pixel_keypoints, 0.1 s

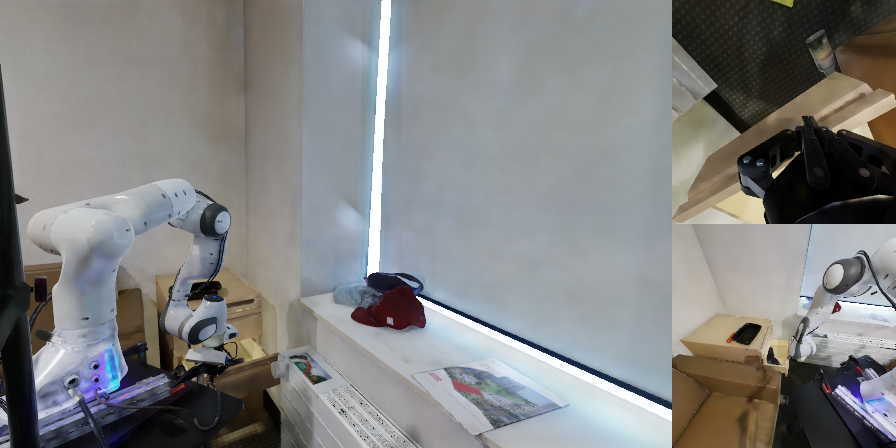R -471 591 1270, -12 96 27, -99 -13 0, 1. Camera 540, 2 -99 -13

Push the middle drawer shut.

R376688527376724533374723532
